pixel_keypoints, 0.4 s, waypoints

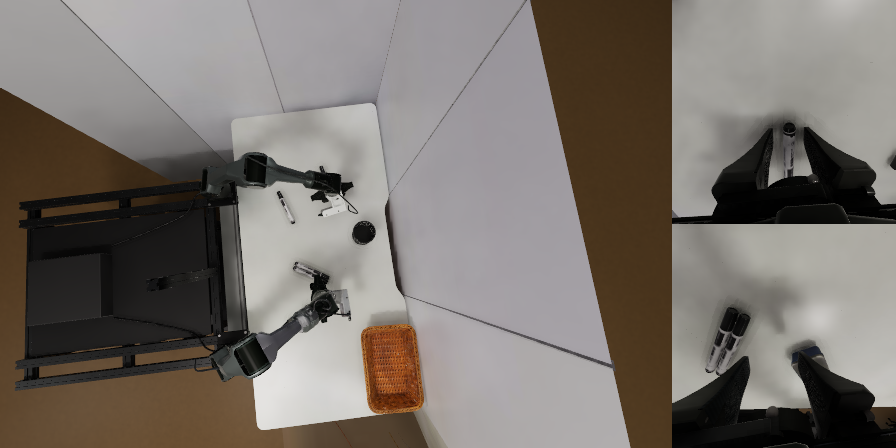R -64 262 1232, -16 10 98, 17 98 -7, 59. L -16 -114 1329, -2 7 100, -94 33 -4, 40. Camera 1320, 0 -14 -99

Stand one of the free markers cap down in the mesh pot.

R479629491469612492484647487 L496450503493459503498456502
